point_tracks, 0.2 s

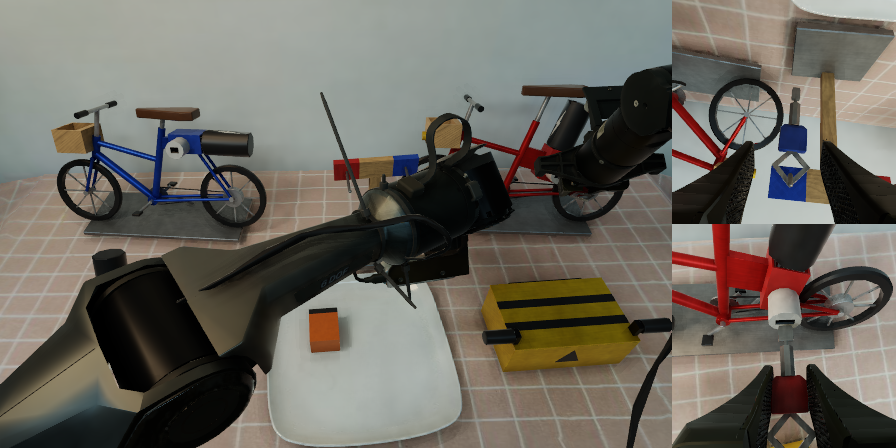R 334 -54 604, 12 29 95, 99 0 -13, 23. L 108 -28 577, 2 -1 100, -99 15 2, 47. Camera 541, -2 -70 -72
0: (617.3, 145.7, 0.490)
1: (558.4, 185.5, 0.607)
2: (591.5, 185.1, 0.601)
10: (436.0, 198.7, 0.457)
11: (392.4, 206.8, 0.578)
12: (441.9, 199.5, 0.576)

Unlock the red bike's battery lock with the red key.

0: (617.3, 145.1, 0.492)
1: (567.4, 185.0, 0.607)
2: (582.5, 184.7, 0.604)
10: (435.9, 198.7, 0.457)
11: (392.6, 206.7, 0.578)
12: (441.6, 199.5, 0.576)
